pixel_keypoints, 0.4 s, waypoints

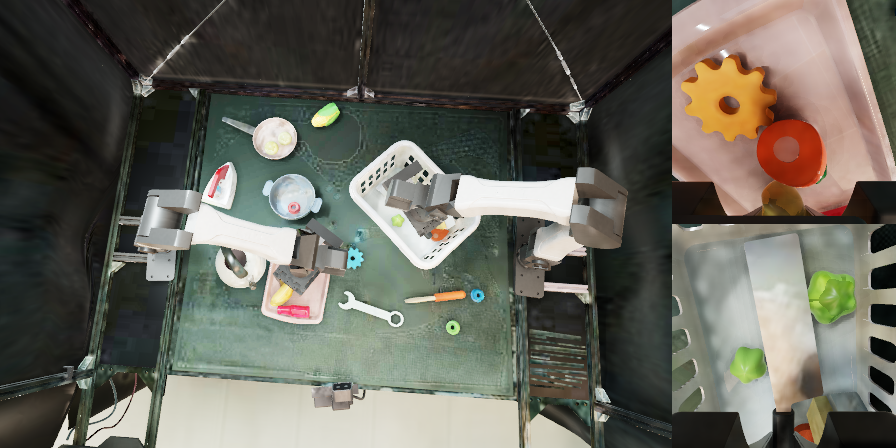R 215 12 1000, -4 9 100, 82 -56 8, 15. L -117 157 991, -12 35 93, 79 60 -13, 30. Camera 1030, 0 -21 -98

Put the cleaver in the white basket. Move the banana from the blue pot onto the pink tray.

R599500499581510499588503498 L453580497458602498448590496
